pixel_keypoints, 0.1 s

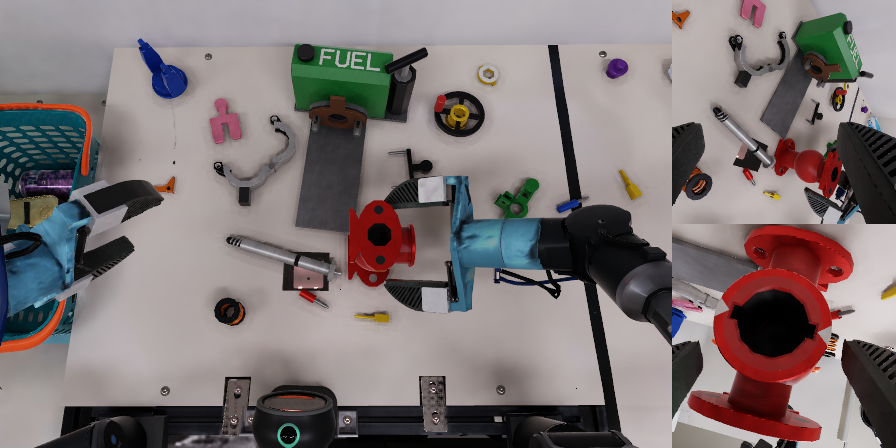R 78 28 630, -78 2 62, 2 100 -1, 93. L -227 0 526, 49 -39 78, 57 -54 -62, 92. Camera 709, -1 -28 -96

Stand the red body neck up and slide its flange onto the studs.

R633530521547467520550595518 L194575500317455497285538502
